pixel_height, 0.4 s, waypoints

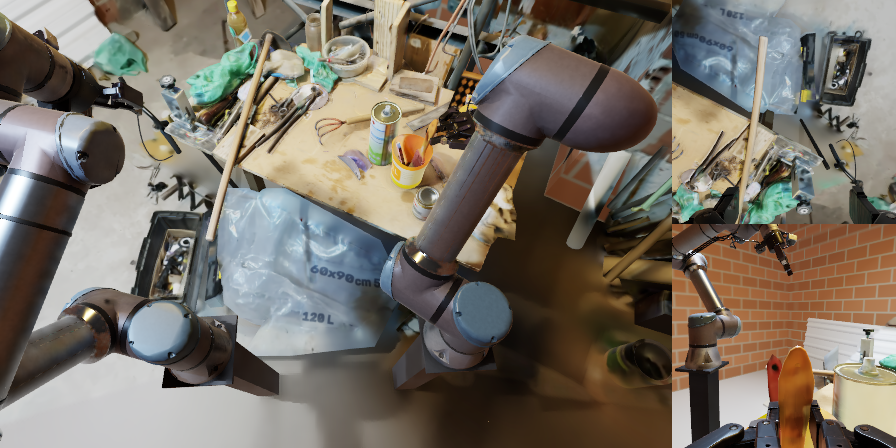R 235 786 670, -97 13 -22, -22 -1 98, 26. L -429 536 528, -3 88 47, -100 -1 -6, 87. Camera 962, -2 89 46, 100 2 0

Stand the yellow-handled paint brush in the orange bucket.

R436133183501500500515 L115111426500500500501
